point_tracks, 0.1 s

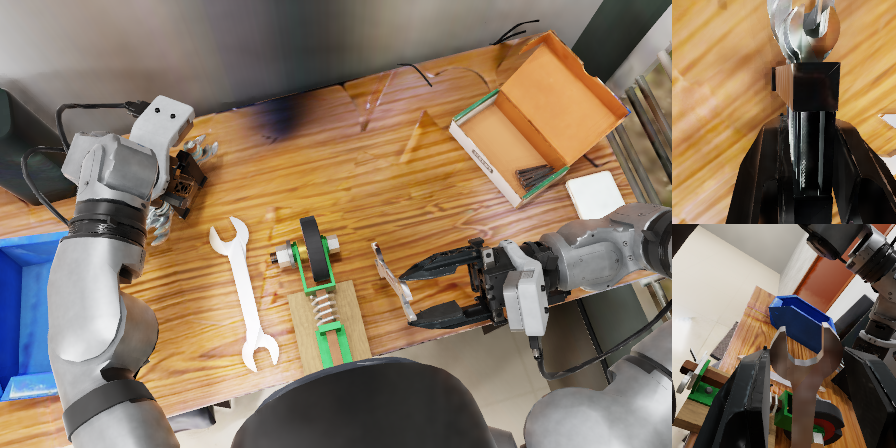R 75 71 524, -97 24 -2, -23 -95 -23, 39. L -199 -50 700, 16 4 99, 92 37 -16, 19. Camera 698, 0 -31 -95
0: (535.7, 267.8, 0.527)
1: (420.9, 326.6, 0.531)
2: (408.6, 269.6, 0.517)
10: (130.3, 171.5, 0.582)
11: (193.3, 189.9, 0.697)
12: (166.7, 179.0, 0.703)

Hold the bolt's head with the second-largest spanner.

0: (533.1, 264.8, 0.526)
1: (414.1, 305.1, 0.526)
2: (410.0, 286.0, 0.521)
10: (128.0, 167.7, 0.580)
11: (182.1, 183.9, 0.698)
12: (168.3, 178.0, 0.701)
